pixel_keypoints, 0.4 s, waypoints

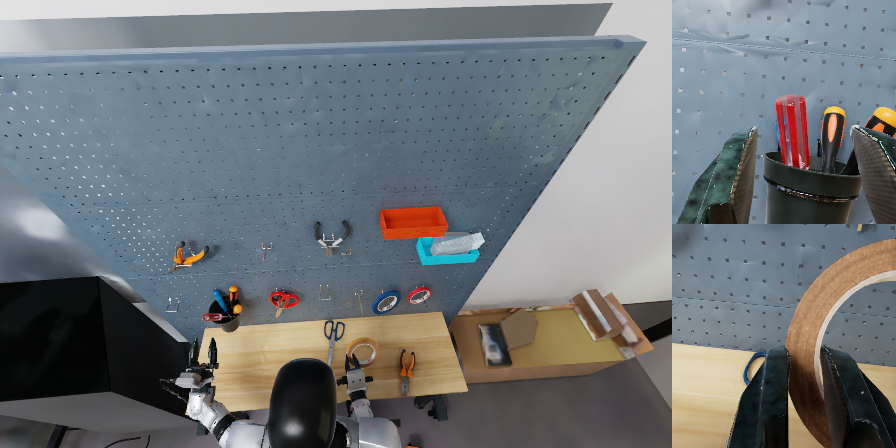R 46 428 910, -17 -65 74, 98 -18 6, 18. L -386 348 835, -2 -98 22, 100 -4 -6, 45. Camera 1145, -1 -66 -75

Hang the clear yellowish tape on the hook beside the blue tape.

R525720502510659479517657480 L367743500382676500358677500
